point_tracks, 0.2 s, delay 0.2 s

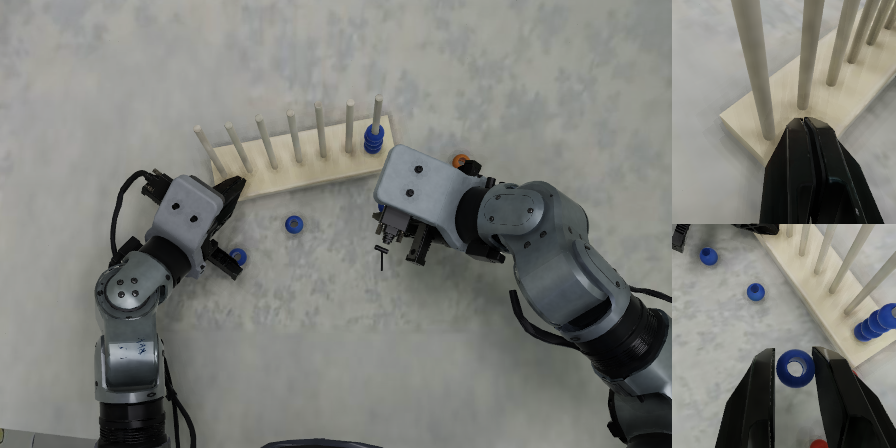R 48 -18 749, -64 -11 76, 37 -91 18, 18. L -103 -39 837, 53 -64 56, 80 59 -8, 0. Camera 844, 0 -17 -99
0: (489.2, 217.9, 0.658)
1: (380.6, 223.8, 0.746)
2: (395.2, 186.3, 0.753)
10: (161.3, 264.1, 0.770)
11: (244.1, 192.1, 0.836)
12: (228.8, 180.8, 0.838)

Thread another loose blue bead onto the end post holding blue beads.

0: (546.0, 117.3, 0.587)
1: (417.2, 133.4, 0.673)
2: (425.3, 106.5, 0.677)
10: (162.7, 267.2, 0.775)
11: (244.7, 197.3, 0.844)
12: (229.5, 186.2, 0.846)
